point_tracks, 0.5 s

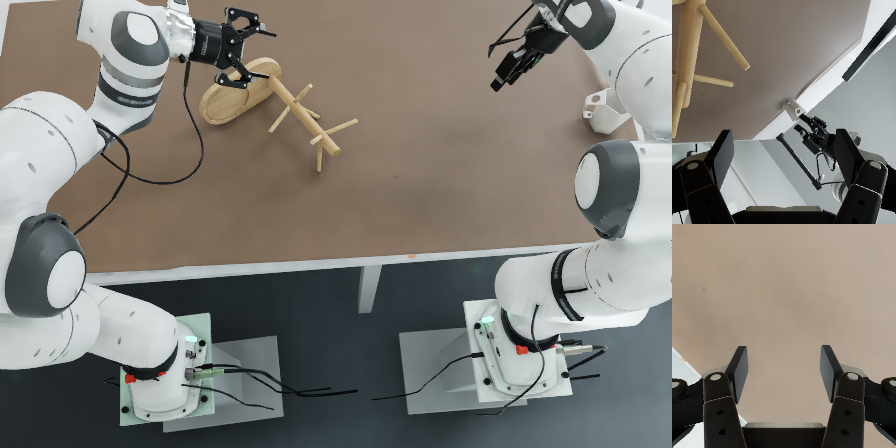R 357 -301 1135, -36 51 78, 72 -38 58, 56. L -131 -333 1054, 83 1 56, 22 -92 -32, 77. Camera 1138, -2 -35 -94
0: (540.8, 39.0, 1.041)
1: (493.6, 87.0, 1.113)
2: (512.8, 78.8, 1.157)
10: (211.8, 43.9, 0.986)
11: (274.4, 30.5, 1.039)
12: (265.4, 80.5, 1.069)

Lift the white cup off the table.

0: (577.7, 44.3, 1.025)
1: (530.6, 93.3, 1.106)
2: (549.6, 81.2, 1.145)
10: (215.9, 39.6, 0.983)
11: (279.8, 18.9, 1.018)
12: (276.3, 73.7, 1.047)
